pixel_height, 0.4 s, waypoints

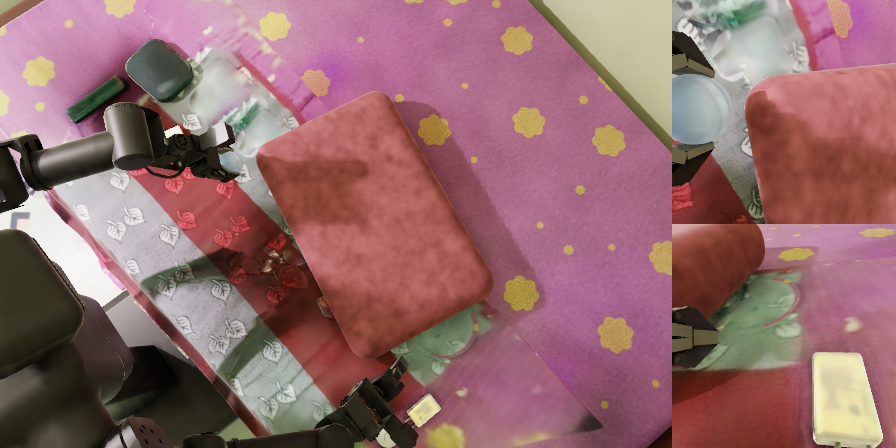R 160 1310 -76, 52 71 48, -55 71 -44, 0. L -262 1244 415, 48 87 14, 28 0 -96, 58. Camera 1368, 0 98 20, 100 0 0

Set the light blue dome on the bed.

R401364057500500500500 L204110116500471500488
